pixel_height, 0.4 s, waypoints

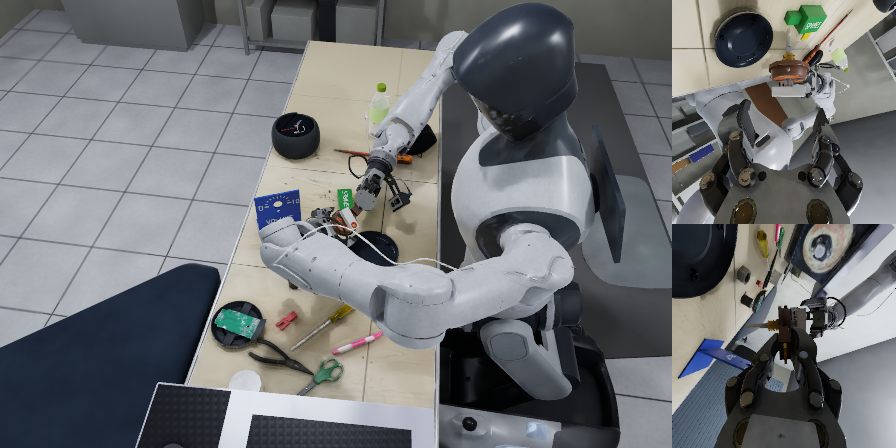R 71 971 889, -39 19 -90, 38 -86 -34, 15. L 13 916 777, 44 57 69, -46 -52 72, 80. Camera 1122, 1 76 65, 100 -1 0

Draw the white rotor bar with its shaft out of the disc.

R360208150500500500485 L339224208501500500499
